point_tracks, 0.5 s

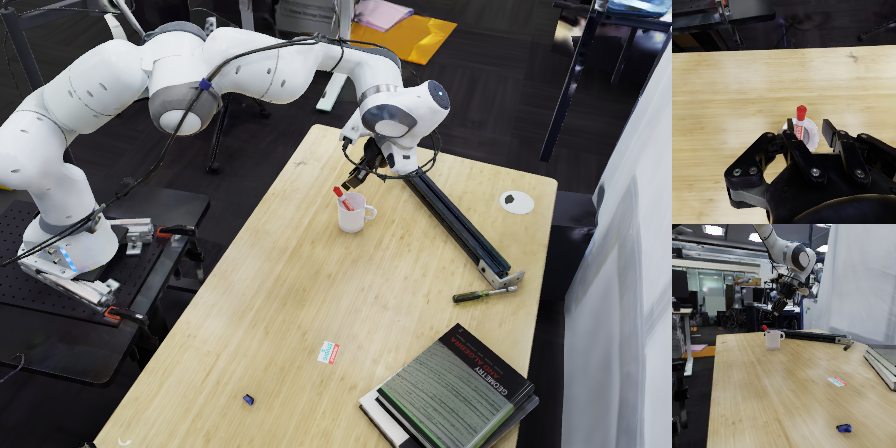R 36 -109 1380, -50 43 75, 41 -65 64, 44. Camera 1061, 0 -70 -71
0: (377.7, 153.9, 1.290)
1: (345.3, 187.5, 1.360)
2: (355.6, 171.7, 1.401)

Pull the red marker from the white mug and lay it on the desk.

0: (376.3, 156.3, 1.293)
1: (344.1, 189.7, 1.363)
2: (354.3, 174.0, 1.404)
